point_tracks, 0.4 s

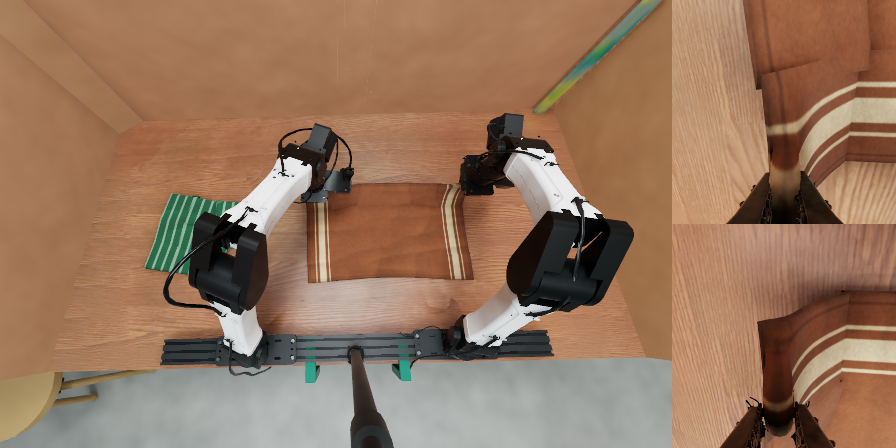R 357 -112 758, 1 8 100, 1 100 -8, 10. L -56 -100 759, 0 7 100, 1 100 -7, 11. Camera 782, -2 -34 -94
0: (485.3, 173.1, 0.638)
1: (461.7, 179.3, 0.759)
2: (462.2, 189.8, 0.756)
10: (312.5, 178.8, 0.640)
11: (316.3, 194.2, 0.758)
12: (316.2, 183.3, 0.760)

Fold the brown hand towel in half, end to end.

0: (510.2, 219.0, 0.556)
1: (480.0, 204.2, 0.669)
2: (479.2, 212.0, 0.674)
10: (311.2, 225.1, 0.561)
11: (315.1, 217.1, 0.680)
12: (314.7, 209.4, 0.675)
